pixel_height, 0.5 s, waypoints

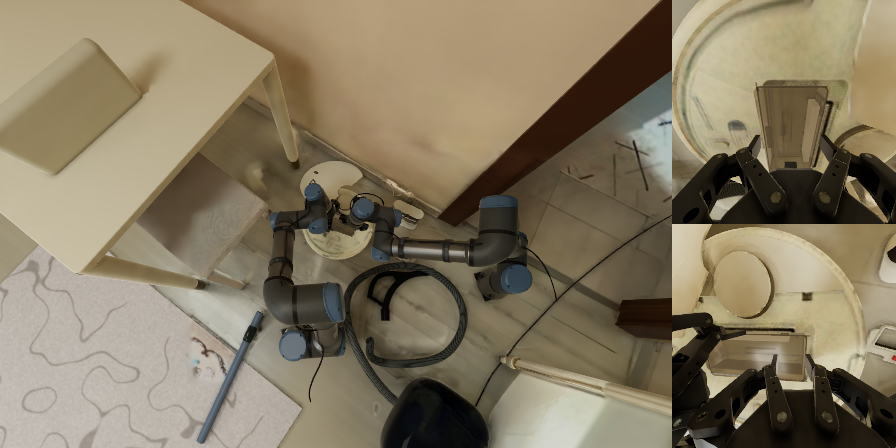R 61 1411 394, -13 99 4, 93 13 -35, 45. L -14 1418 420, 27 96 -12, 35 2 93, 88. Camera 1504, -1 96 28, 100 1 0

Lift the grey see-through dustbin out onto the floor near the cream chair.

R350226091500500500499 L335221086500500500500
